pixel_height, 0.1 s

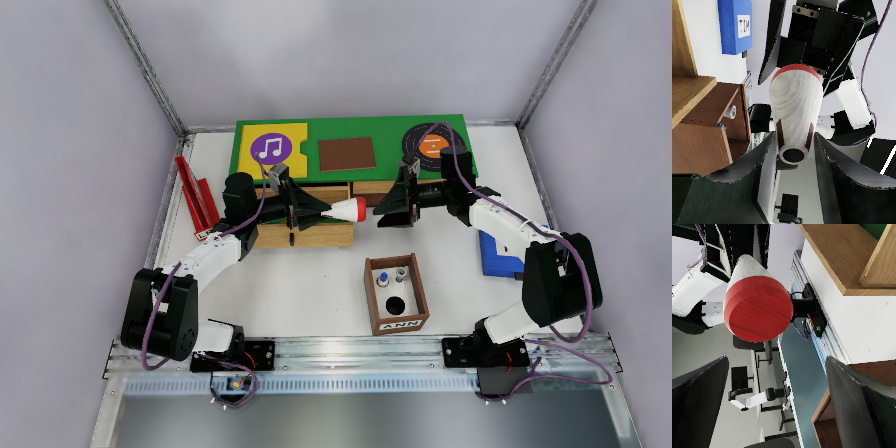R 85 733 442, -98 19 0, 19 97 15, 78. L -41 721 449, 95 10 30, 8 -99 8, 30. Camera 956, -2 87 50, 100 2 0

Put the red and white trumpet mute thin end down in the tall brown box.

R382206250499506512501 L326205255510502493471
